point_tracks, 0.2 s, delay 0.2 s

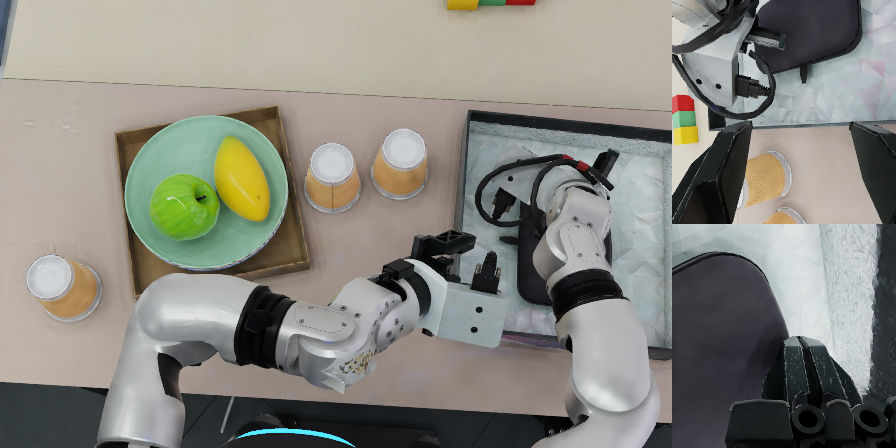R 279 -49 926, 26 -25 93, 37 -86 -34, 0. L 128 43 801, 60 -21 77, -15 92 37, 56. Camera 911, 0 -30 -95
0: (576.1, 205.7, 0.815)
1: (570.2, 189.5, 0.930)
2: (578.3, 174.4, 0.923)
10: (398.0, 300.0, 0.709)
11: (454.5, 300.0, 0.815)
12: (470.3, 232.2, 0.787)

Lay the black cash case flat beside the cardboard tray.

0: (571.3, 225.1, 0.810)
1: (564.3, 208.0, 0.926)
2: (572.5, 193.0, 0.920)
10: (398.2, 300.4, 0.709)
11: (454.6, 300.8, 0.816)
12: (470.7, 231.8, 0.787)
